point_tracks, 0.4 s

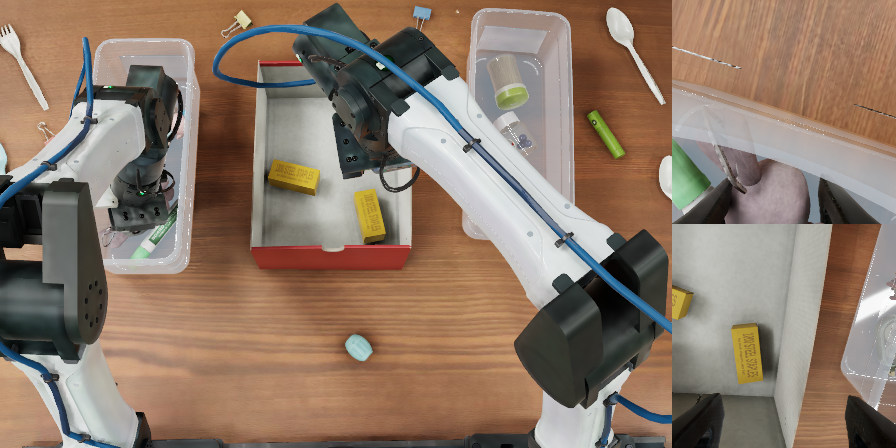R 62 -83 786, 13 9 99, 98 -17 -11, 58. L -278 -9 925, -33 43 84, -31 -89 33, 38. Camera 906, 0 -31 -95
0: (383.2, 127.5, 0.668)
1: (356.2, 157.7, 0.791)
2: (423.6, 145.2, 0.782)
10: (137.8, 173.9, 0.824)
11: (125.4, 198.5, 0.935)
12: (134.6, 236.4, 0.916)

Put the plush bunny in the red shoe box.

0: (397.9, 111.8, 0.650)
1: (363.5, 139.9, 0.773)
2: (433.5, 128.3, 0.766)
10: (137.8, 173.9, 0.824)
11: (125.6, 199.0, 0.934)
12: (134.4, 235.9, 0.916)
